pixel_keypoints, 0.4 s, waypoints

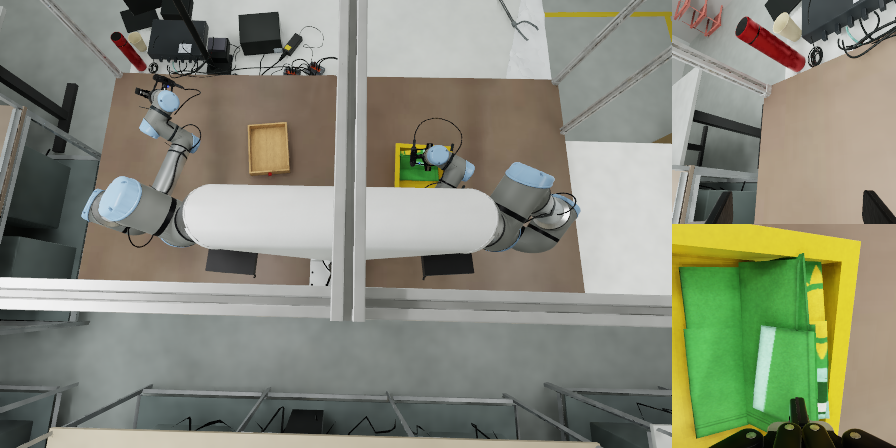R 433 -319 1605, 11 -18 98, 3 -98 -19, 0. L -840 -583 1526, -61 -35 71, 71 13 69, 87. Camera 1655, 0 -21 -98

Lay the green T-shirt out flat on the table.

R597420520590417517592412516
